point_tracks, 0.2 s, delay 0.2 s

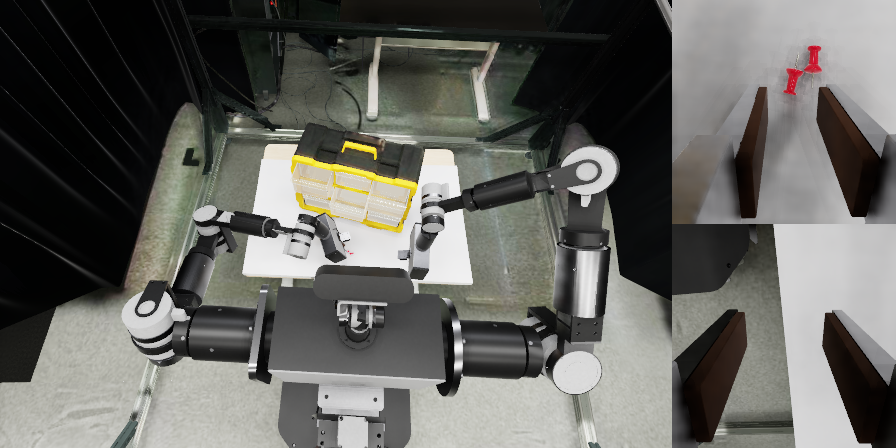R 238 134 1155, 0 46 89, 14 -88 45, 31. L 25 85 1273, 36 33 87, 29 85 -44, 20. Camera 1209, 0 -46 -89
0: (418.9, 251.8, 1.048)
1: (411.0, 274.2, 1.143)
2: (411.7, 259.1, 1.166)
10: (330.4, 238.3, 1.168)
11: (345.0, 253.5, 1.264)
12: (341.6, 243.4, 1.282)

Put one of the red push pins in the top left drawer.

0: (419.0, 251.8, 1.048)
1: (411.0, 274.0, 1.144)
2: (411.7, 259.3, 1.166)
10: (331.0, 238.7, 1.172)
11: (345.5, 253.9, 1.268)
12: (342.1, 243.8, 1.286)
